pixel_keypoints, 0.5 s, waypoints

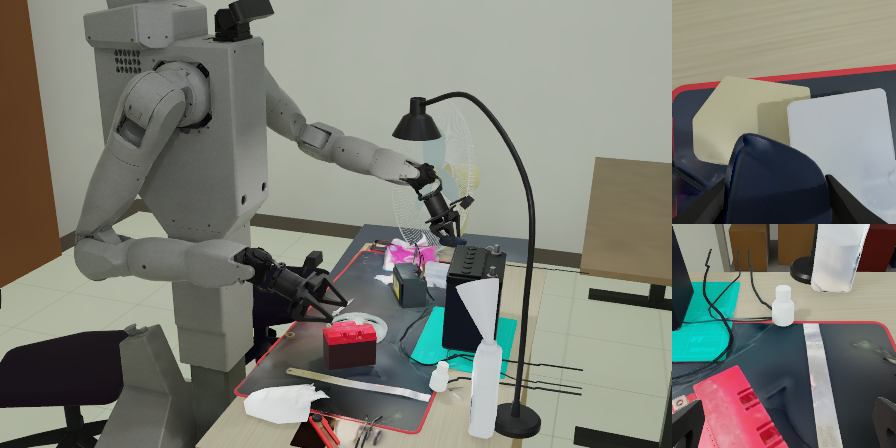R -2 191 1658, 87 45 -19, -36 31 -88, 89. L 342 48 2150, 46 89 5, -46 29 -84, 48. Camera 896, 0 -94 -34

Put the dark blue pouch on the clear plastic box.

R453591500507614498491642502 L597504482613565484619555481
